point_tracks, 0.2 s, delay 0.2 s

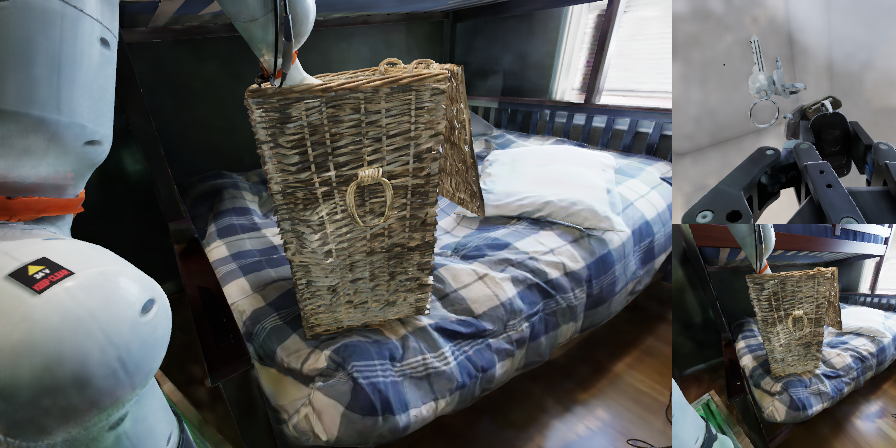R -22 8 819, -29 85 44, -96 -25 -15, 31. Camera 573, -10 -88 -46
0: (341.7, 183.3, 0.767)
1: (337.2, 229.6, 0.823)
2: (317.4, 224.5, 0.815)

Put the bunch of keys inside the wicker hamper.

0: (341.5, 194.0, 0.778)
1: (330.6, 236.8, 0.834)
2: (322.9, 234.7, 0.831)
